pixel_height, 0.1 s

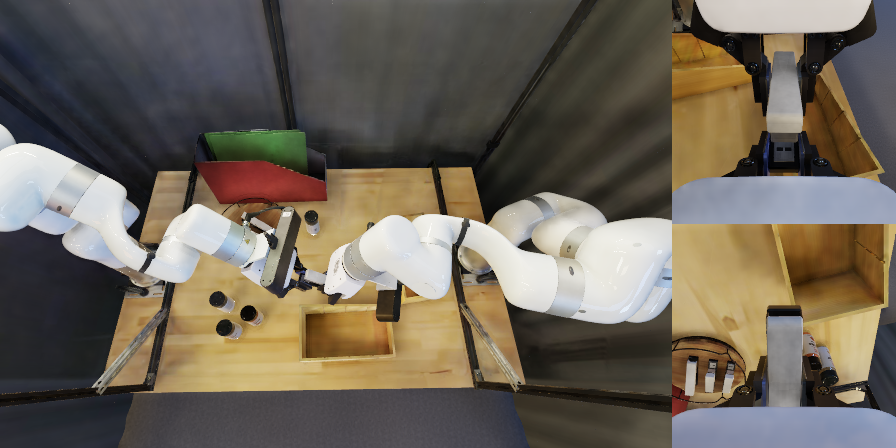R -25 718 186, -42 91 -1, -17 -9 -98, 23. L -73 726 194, 68 71 -19, -18 -9 -98, 23. Camera 1002, 0 90 43, 100 0 0

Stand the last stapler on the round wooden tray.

R326283284500500500477 L306281275500500500537
